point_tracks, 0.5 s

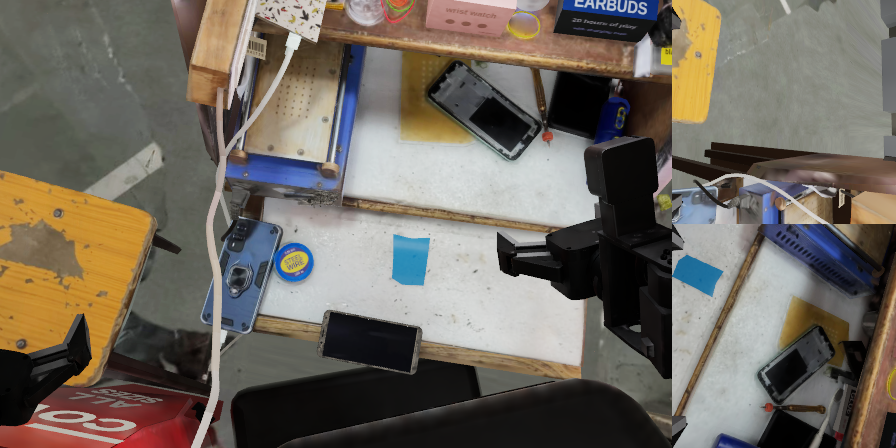R 231 0 649, -18 -32 93, 96 -28 9, 107. L -318 86 616, 6 -66 74, 99 10 1, 107. Camera 864, 0 -23 -97
0: (609.3, 265.7, 0.537)
1: (490.0, 239.4, 0.643)
2: (595.4, 208.0, 0.654)
10: (-24.5, 407.8, 0.526)
11: (94.9, 311.8, 0.616)
12: (-24.7, 299.5, 0.615)

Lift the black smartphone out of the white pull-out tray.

0: (545.7, 263.4, 0.596)
1: (441.7, 240.6, 0.697)
2: (537.0, 211.6, 0.716)
